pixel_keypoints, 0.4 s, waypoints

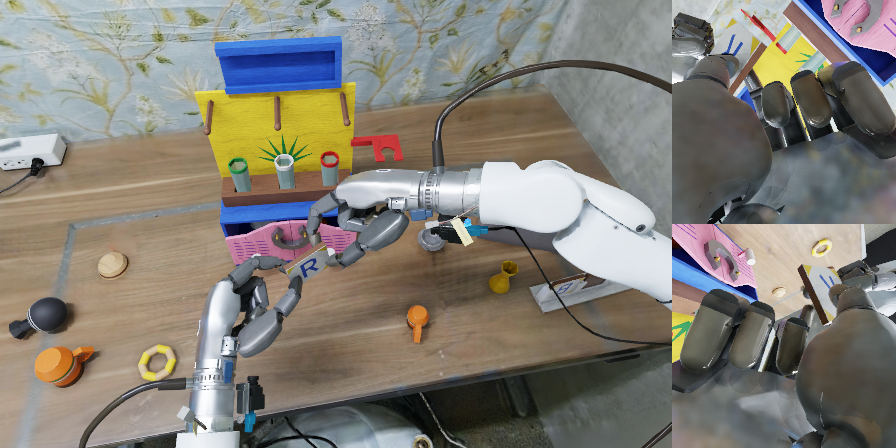R -16 38 597, -51 74 44, 56 67 -49, 23, tips -52 -143 235, -50 -175 234, -22 -139 139, -2 -145 133, 13 -153 127. L -56 68 596, 81 -39 44, -57 -67 47, 6, tips -47 162 213, -48 178 214, -21 150 135, -3 156 125, 14 163 110. Camera 793, 0 -58 -82

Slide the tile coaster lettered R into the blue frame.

R591392562554485587576512581t500499500i500501500 L336528475424479470430494473t500500500i500500500r500500500
